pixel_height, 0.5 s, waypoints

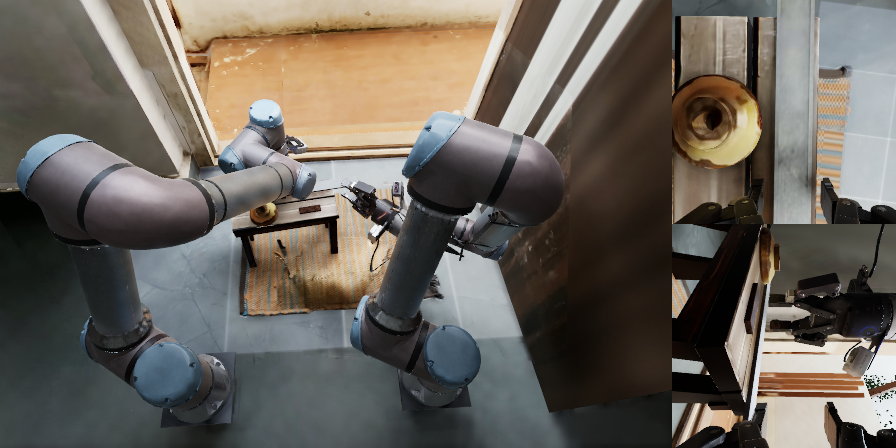R 26 982 666, -79 0 61, 0 -100 -1, 49. L -167 1009 685, 0 100 0, -18 0 98, 49. Camera 1055, 0 87 49, 100 0 0

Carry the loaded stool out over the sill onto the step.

R346188074500500500499 L272188104456522478501
